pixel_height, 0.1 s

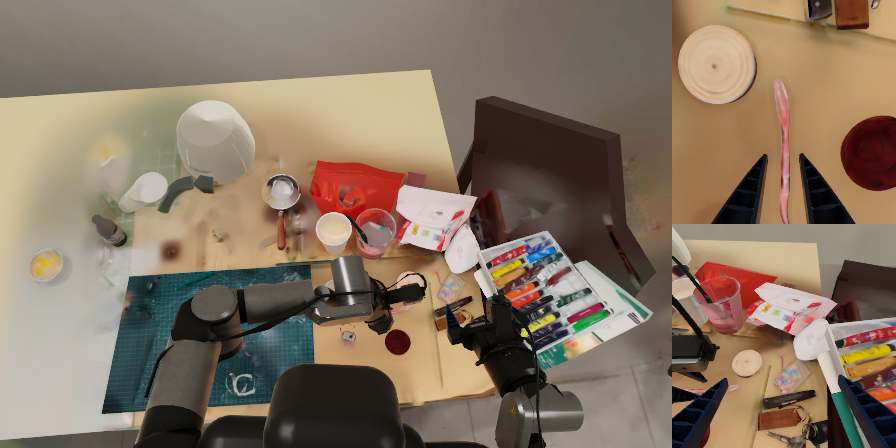R 288 1070 266, -19 56 81, 97 0 23, 101. L 110 1226 285, 33 94 8, 26 -1 -97, 28. Camera 1246, 0 92 39, 100 0 0

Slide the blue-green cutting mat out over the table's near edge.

L381309050500500501501
